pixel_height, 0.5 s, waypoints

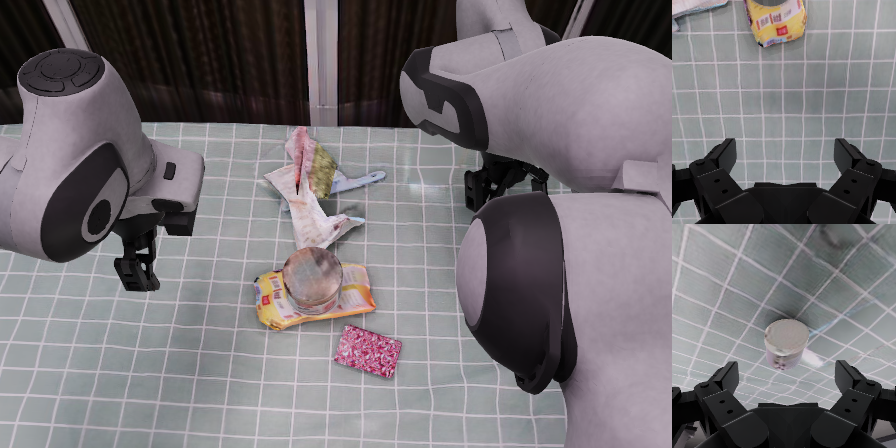R 265 793 481, 25 86 -43, 86 1 51, 85. L -229 718 375, 0 100 0, -6 0 -100, 85. Camera 887, 0 86 50, 100 0 0

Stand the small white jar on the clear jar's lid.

R514235045501499500501 L158253169500500500501
